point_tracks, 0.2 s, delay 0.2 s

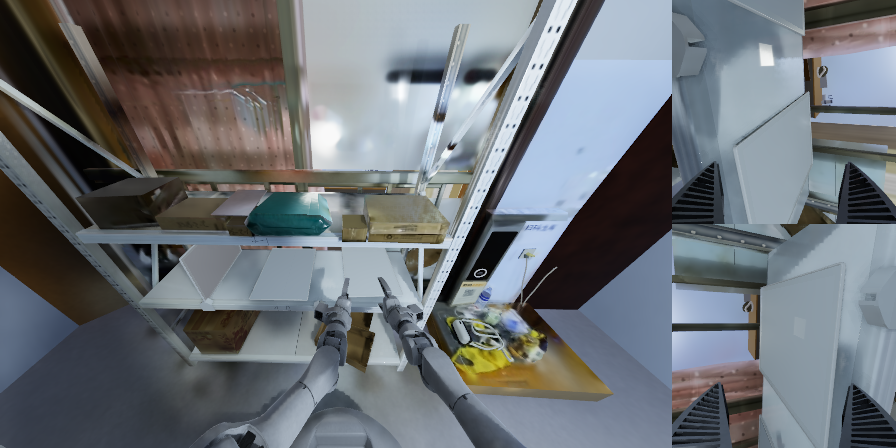R 207 316 878, -13 -15 98, 5 99 16, 119. L 47 318 873, 18 -14 97, 9 -98 -16, 118. Base. Camera 838, 1 -84 -54
0: (391.1, 306.6, 0.760)
1: (380.3, 277.7, 0.867)
2: (380.6, 305.4, 0.888)
10: (342.2, 307.1, 0.757)
11: (347.6, 278.4, 0.862)
12: (344.6, 306.0, 0.884)
base: (0.000, 0.000, 0.000)

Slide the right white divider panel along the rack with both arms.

0: (391.1, 306.6, 0.760)
1: (380.2, 277.7, 0.867)
2: (380.6, 305.4, 0.888)
base: (0.019, -0.005, 0.000)
